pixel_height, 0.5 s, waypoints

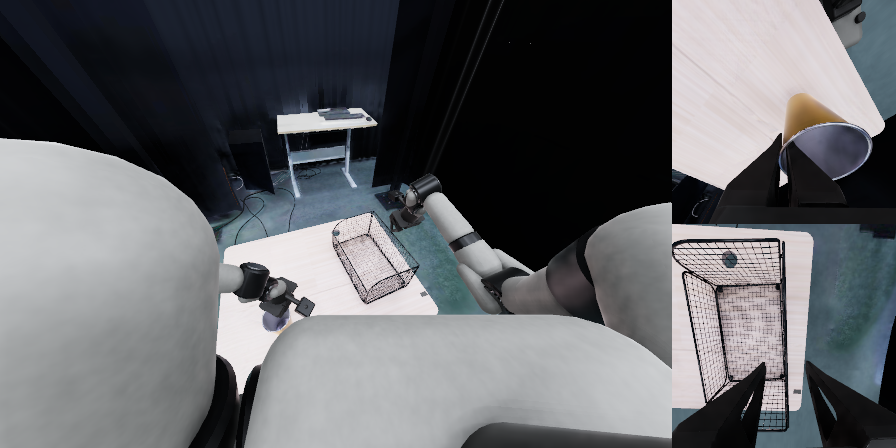R 238 530 495, -12 95 28, 92 0 39, 48. L -166 619 228, -1 100 -2, -41 -2 -91, 5. Base. Camera 749, 0 72 70, 100 0 0

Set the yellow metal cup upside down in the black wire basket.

R399226242497484520525 L298289177503496457495 B500500500
